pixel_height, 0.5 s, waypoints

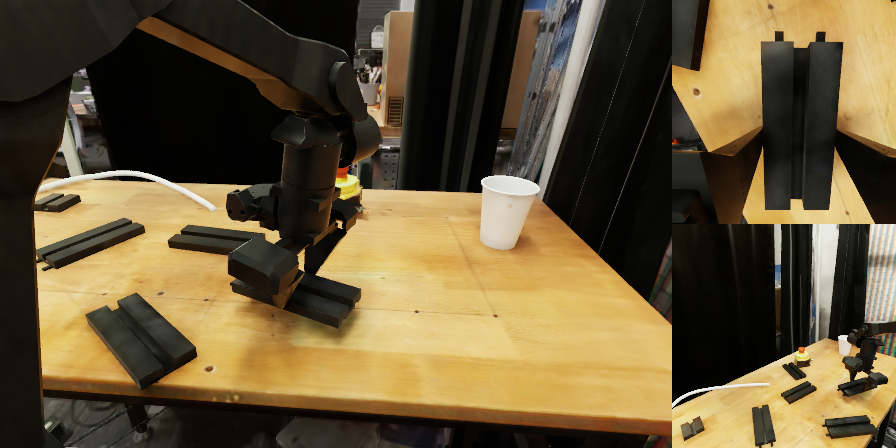R -48 275 397, -15 99 8, 46 0 89, 59. Camera 325, 0 43 90, 100 -1 0

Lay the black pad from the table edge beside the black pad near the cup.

R219254046501479500460
